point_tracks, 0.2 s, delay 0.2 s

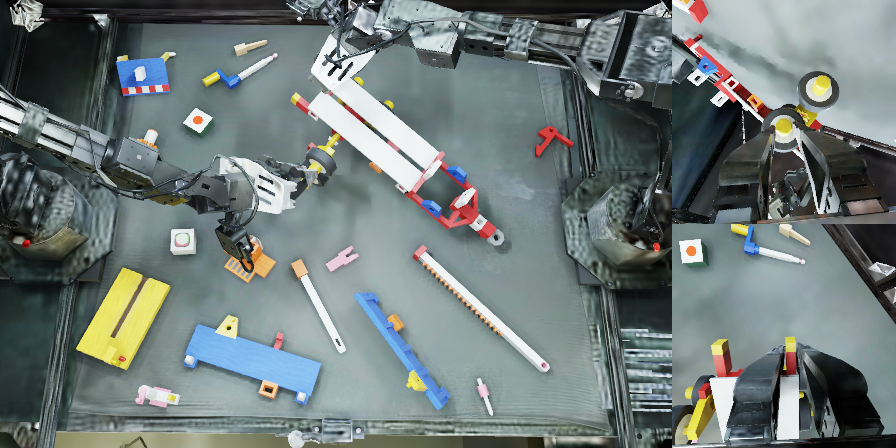R -15 -252 1008, -40 2 92, 60 -75 28, 10. L -45 -78 960, 72 -12 69, -68 -32 66, 17. Camera 993, 0 -35 -93
0: (359.4, 45.1, 0.898)
1: (321.1, 72.9, 1.004)
2: (332.3, 60.1, 1.012)
10: (241.9, 178.3, 0.878)
11: (298.9, 169.8, 0.972)
12: (314.5, 176.3, 0.948)

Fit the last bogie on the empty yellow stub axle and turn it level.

0: (359.2, 45.3, 0.898)
1: (322.9, 70.9, 1.005)
2: (330.4, 62.4, 1.011)
10: (244.7, 173.9, 0.884)
11: (304.1, 167.5, 0.974)
12: (312.6, 171.1, 0.961)
